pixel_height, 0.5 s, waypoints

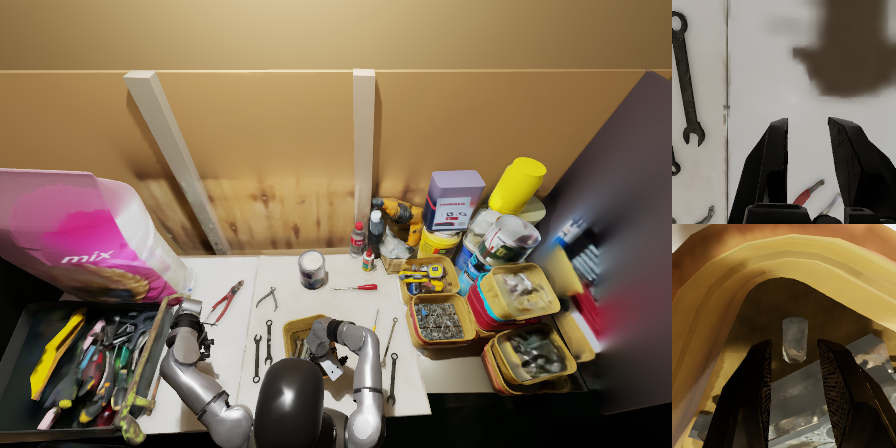R -20 1022 266, 8 99 -12, -76 -1 -65, 24. L -389 920 268, 3 98 -18, -99 1 -15, 21. Camera 1051, 2 75 66, 100 -2 0

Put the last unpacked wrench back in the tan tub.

R330354118509524501501 L203353132500500500499
